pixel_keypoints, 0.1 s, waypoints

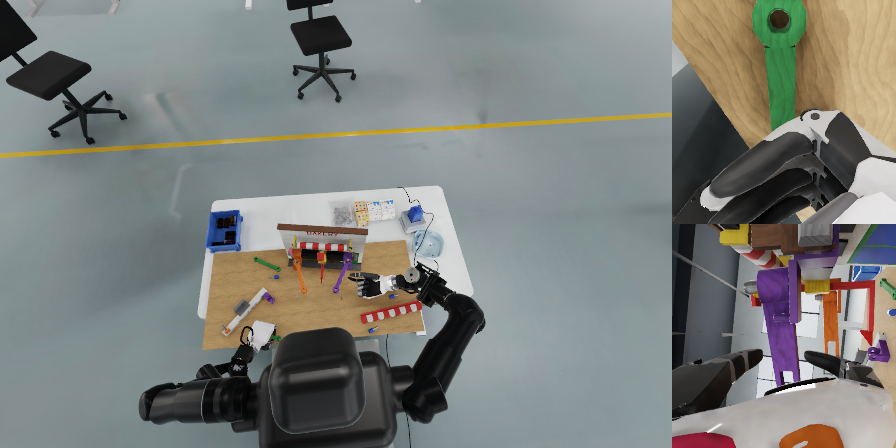R 54 198 1155, -94 -33 -4, -18 40 90, 33, tips -25 117 189, -27 170 196, -32 130 140, -50 131 137, -69 135 136. L -252 459 1230, 25 53 81, 27 -85 46, 13, tips 24 129 188, 25 165 193, 33 132 138, 50 134 137, 68 137 134. Camera 1314, 0 -49 -87

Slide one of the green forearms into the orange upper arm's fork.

R543593500516574495513580504t500500500i500499500 L424657487439665486437672491t500500500
